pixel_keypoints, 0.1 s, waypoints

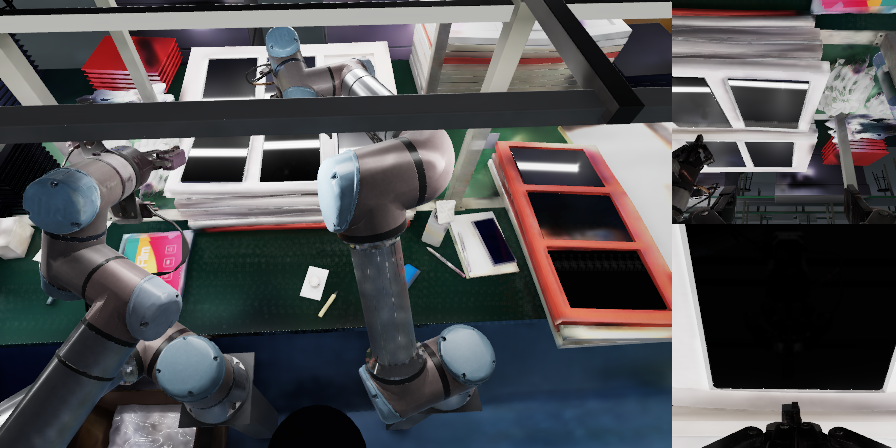R -128 -338 1147, -2 24 97, -100 4 -4, 0. L -364 -146 756, -5 -40 92, -100 3 -4, 87. Camera 972, 1 -56 -83

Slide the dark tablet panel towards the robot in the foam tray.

R455302501462336501455336501
